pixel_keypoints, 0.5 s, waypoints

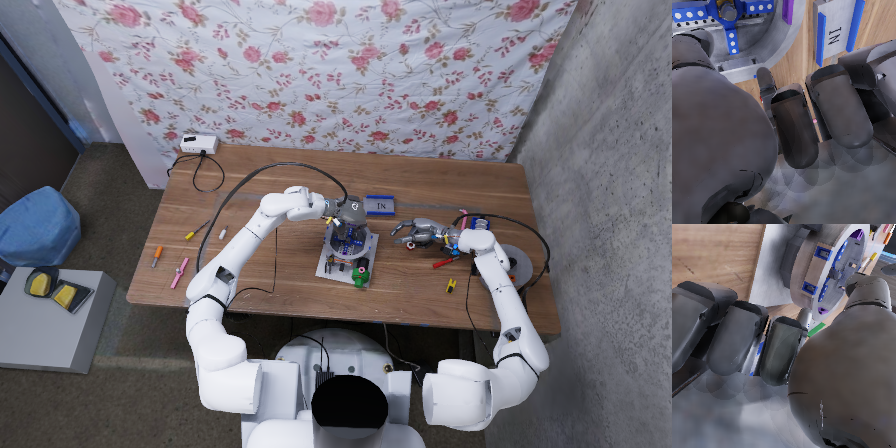R 201 49 1289, -85 51 16, 7 41 -91, 42, tips -61 -139 230, -60 -192 232, -21 -142 134, -1 -145 130, 17 -145 120. L 47 25 1281, -16 30 94, 85 -45 28, 45, tips -81 140 217, -80 197 217, -35 150 115, -15 151 116, 7 157 113. Camera 1264, 2 -51 -86

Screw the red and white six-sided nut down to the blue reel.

R589489487563515515566535514 L522495500523504501505519499t500500500i500500500
